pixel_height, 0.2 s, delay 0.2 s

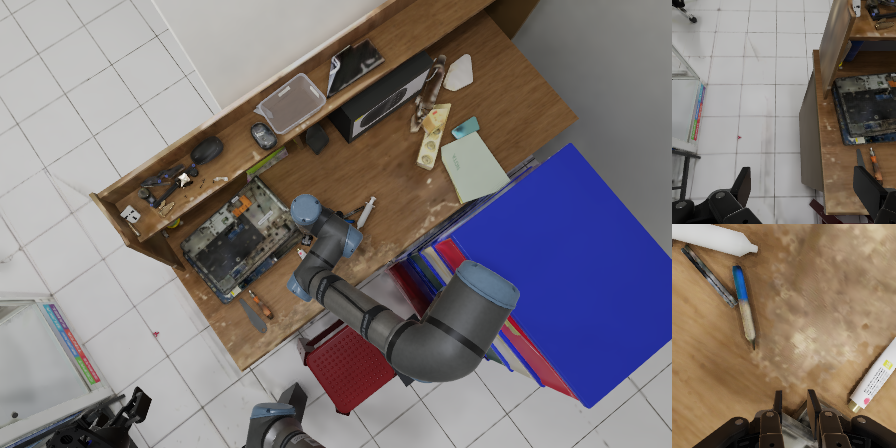R -71 1282 197, 0 100 0, -22 0 -97, 25. L -455 925 -236, -26 88 40, 81 -3 59, 87. Camera 1345, 0 99 16, 100 0 0

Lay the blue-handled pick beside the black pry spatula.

R337218062499481500499
